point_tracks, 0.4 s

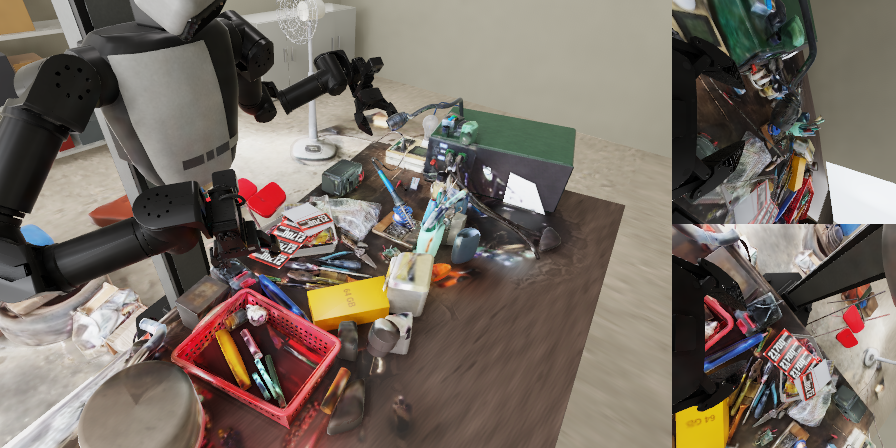R -200 91 906, 0 42 91, 97 -22 10, 92. L 163 -297 1264, 39 90 -20, -88 29 -38, 92. Camera 733, 1 -79 -61
0: (240.6, 243.2, 0.798)
1: (228.2, 267.7, 0.901)
2: (275.2, 256.9, 0.912)
10: (370.7, 103.9, 1.288)
11: (371.0, 137.7, 1.242)
12: (399.2, 130.9, 1.285)

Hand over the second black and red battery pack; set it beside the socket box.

0: (242.4, 233.7, 0.839)
1: (223.1, 266.1, 0.921)
2: (265.9, 247.6, 0.962)
